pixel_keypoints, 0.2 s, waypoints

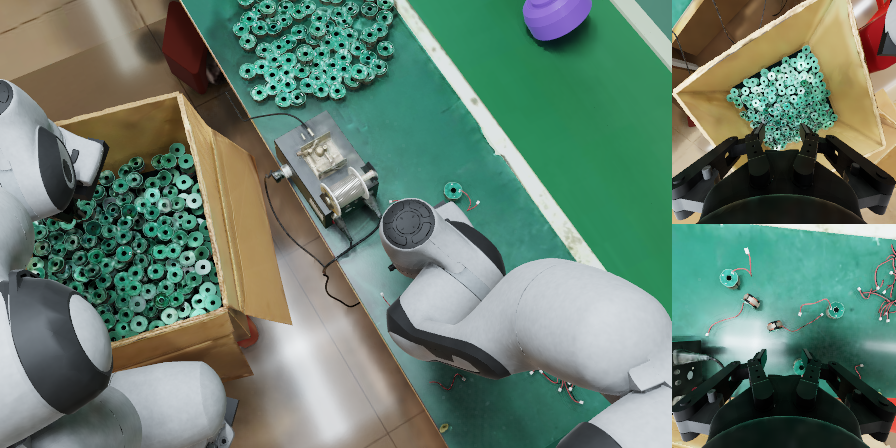R 159 80 1148, 20 25 95, 53 78 -32, 56. L -431 -48 1110, 0 32 95, -20 93 -31, 55. Camera 1192, 0 -32 -95

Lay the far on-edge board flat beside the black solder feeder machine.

R576505509585501505602557503 L221416500242491499257427501
